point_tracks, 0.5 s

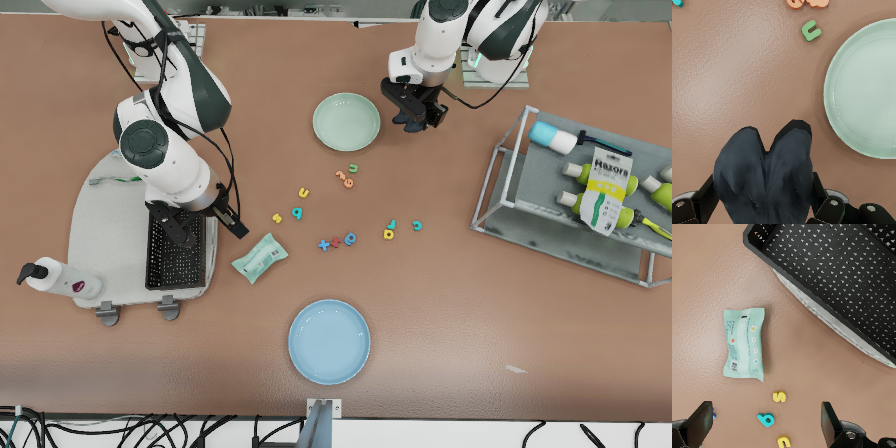R -234 -14 897, 9 29 95, -67 -69 28, 89. L 202 -272 1033, 0 33 94, -70 -67 24, 74. Camera 1035, 1 -33 -95
0: (210.4, 198.9, 0.783)
1: (246.0, 234.8, 0.882)
2: (217.0, 201.4, 0.912)
10: (424.3, 87.7, 0.919)
11: (401.0, 107.1, 1.044)
12: (428.4, 129.5, 1.021)

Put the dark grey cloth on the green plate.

0: (232.3, 221.7, 0.812)
1: (261.0, 254.7, 0.914)
2: (230.7, 222.3, 0.939)
10: (393.1, 89.5, 0.963)
11: (379.6, 112.1, 1.083)
12: (394.2, 124.4, 1.070)
